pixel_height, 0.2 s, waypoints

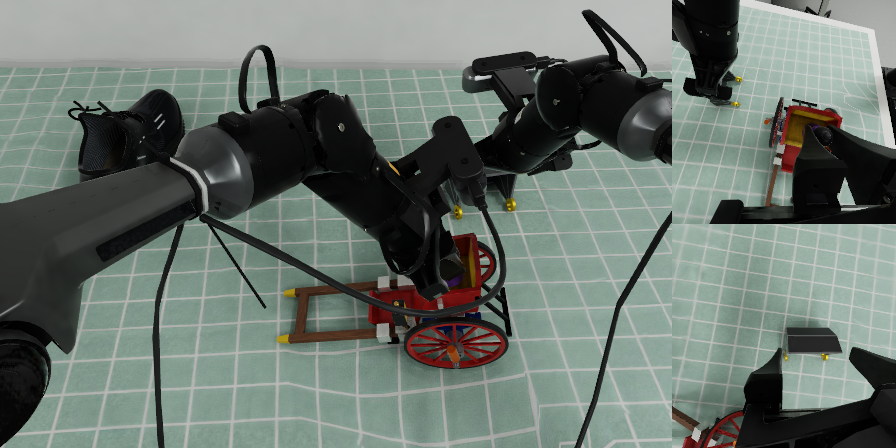R 212 497 500, -8 90 42, 98 -1 19, 96. L 113 427 306, 61 79 6, 17 -5 -98, 20. Camera 577, 0 77 63, 100 -1 0

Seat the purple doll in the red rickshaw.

R494170080500500500501 L448258149501500499480
